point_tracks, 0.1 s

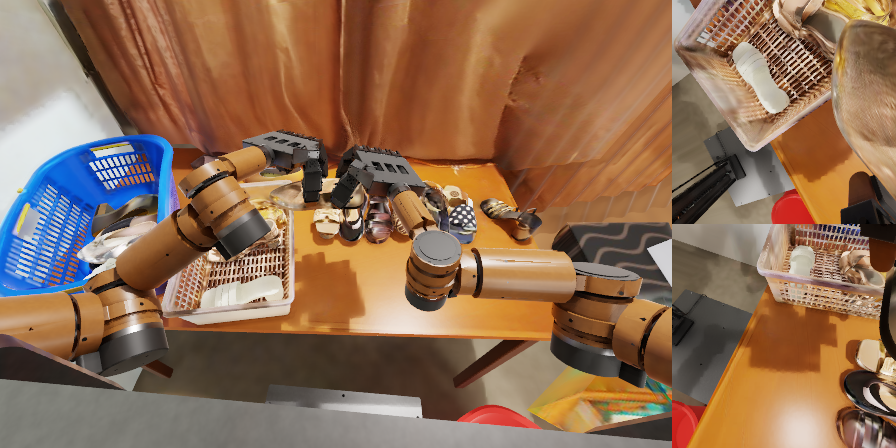R 18 -68 718, -52 61 60, -35 49 -80, 75, tips -95 -68 154, -123 -148 153, -96 -165 152, -37 -90 43, -19 -109 35. L -61 -82 735, 16 84 52, -20 -49 85, 42, tips -85 60 158, -114 134 142, -84 146 139, -37 90 43, -18 109 35. Base. Head 4 50. Camera 797, -1 -64 -77
0: (372.1, 160.6, 0.646)
1: (349.2, 188.9, 0.756)
2: (336.5, 205.0, 0.680)
3: (-0.095, -0.068, 0.154)
4: (-0.123, -0.148, 0.153)
5: (-0.096, -0.165, 0.152)
6: (-0.037, -0.090, 0.043)
7: (-0.019, -0.109, 0.035)
10: (301.2, 145.2, 0.672)
11: (310.3, 186.9, 0.761)
12: (313.3, 196.8, 0.708)
13: (-0.085, 0.060, 0.158)
14: (-0.114, 0.134, 0.142)
15: (-0.084, 0.146, 0.139)
16: (-0.037, 0.090, 0.043)
17: (-0.018, 0.109, 0.035)
base: (0.000, 0.000, 0.000)
head: (0.069, 0.870)

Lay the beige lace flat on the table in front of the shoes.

0: (372.1, 158.2, 0.648)
1: (347.8, 189.2, 0.746)
2: (339.2, 199.9, 0.695)
3: (-0.093, -0.071, 0.151)
4: (-0.115, -0.137, 0.149)
5: (-0.083, -0.147, 0.148)
6: (-0.038, -0.091, 0.042)
7: (-0.019, -0.109, 0.034)
10: (301.2, 145.1, 0.672)
11: (310.3, 187.1, 0.760)
12: (313.2, 196.5, 0.710)
14: (-0.114, 0.134, 0.141)
15: (-0.085, 0.146, 0.138)
